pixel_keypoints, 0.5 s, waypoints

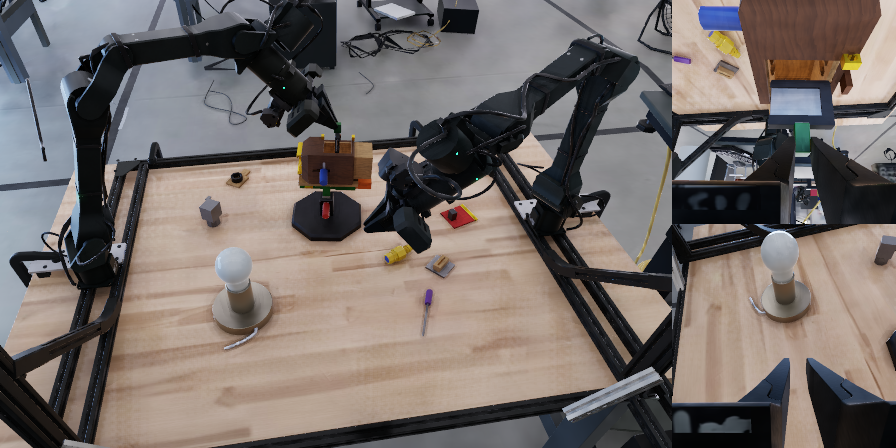R 57 2 751, -76 50 41, 3 -61 79, 10. L -6 -196 903, 69 53 49, 2 -69 72, 9. Camera 726, 0 -73 -69

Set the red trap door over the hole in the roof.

R598443500535509503535495497 L451291504497350501497358508
